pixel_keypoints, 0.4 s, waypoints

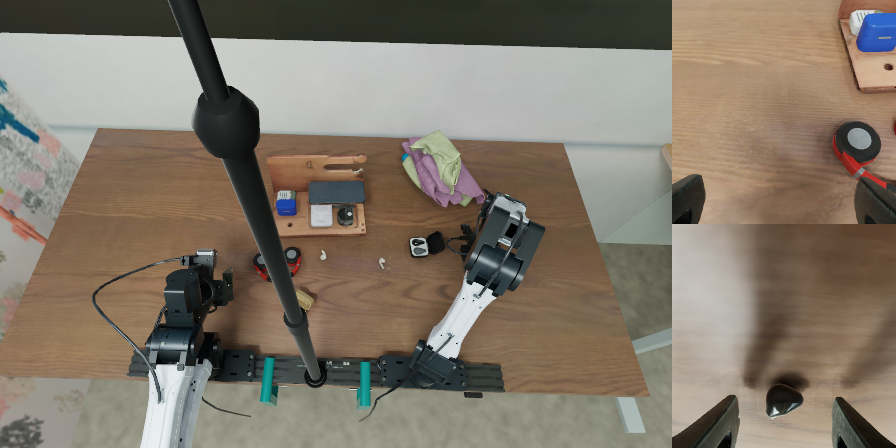R 382 139 1053, 2 74 67, 100 -7 5, 43. L -289 113 915, 1 -44 90, 100 3 0, 72. Camera 1001, 1 -49 -87

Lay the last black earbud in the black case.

R649532506626581504651577505 L363618500400571500359570500
